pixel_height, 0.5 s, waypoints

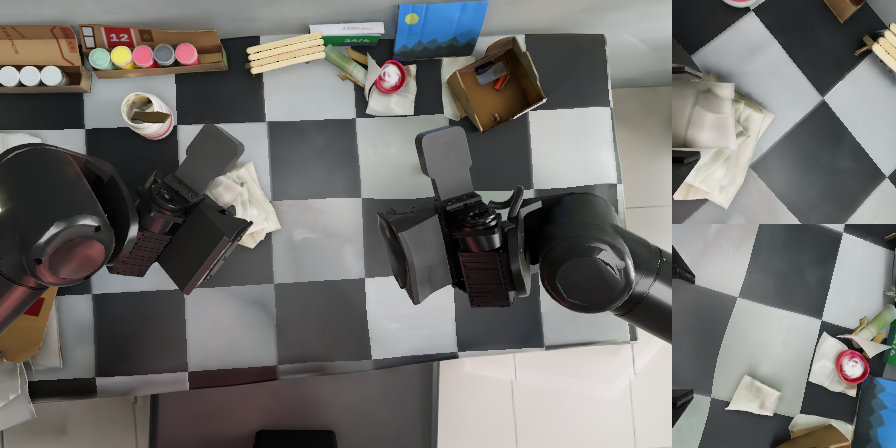R 167 739 35, -9 95 28, 95 0 30, 75. L -128 785 49, 18 95 24, 78 1 -63, 55. Camera 872, 7 100 2, 100 -7 0

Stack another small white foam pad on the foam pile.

R420208133500500500501 L223202079499495500490
